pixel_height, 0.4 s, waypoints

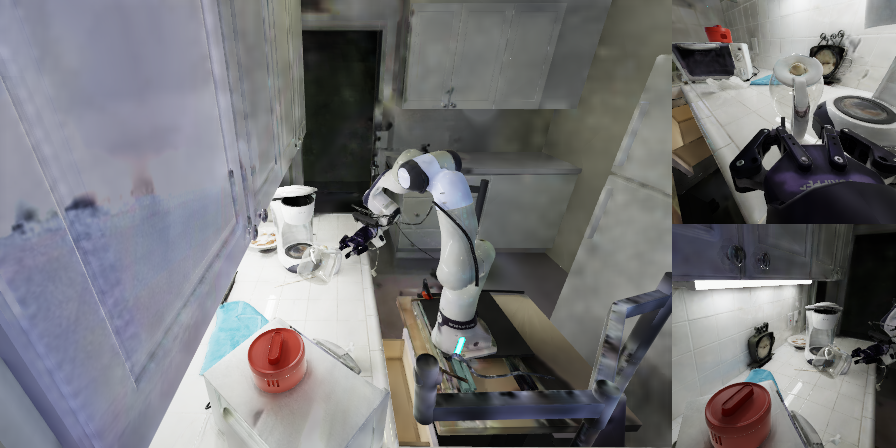R 29 721 1148, -70 27 -66, -69 1 73, 52. Camera 999, 0 45 89, 100 0 0

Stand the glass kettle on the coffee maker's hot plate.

R339257269500504500501
